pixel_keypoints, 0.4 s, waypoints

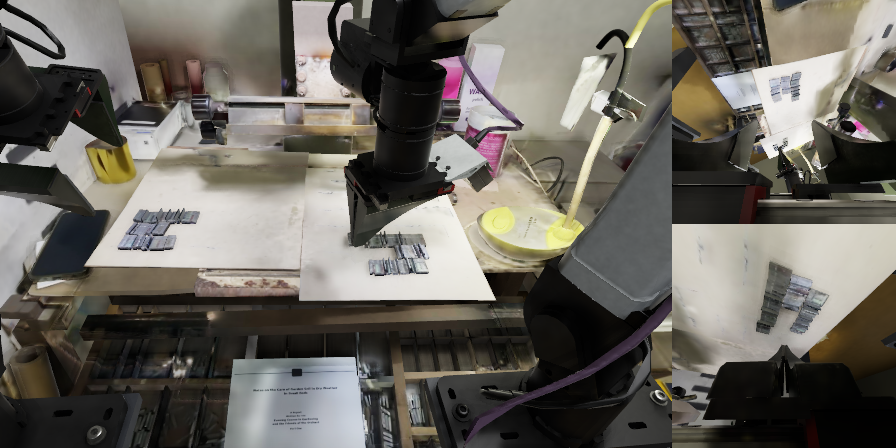R 32 13 485, -3 75 66, 37 63 -69, 0. L -252 -55 424, -10 51 86, 5 -86 51, 86. Camera 347, 4 -79 -61

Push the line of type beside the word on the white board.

R527402535517524520524540520 L197280500276362503238488497
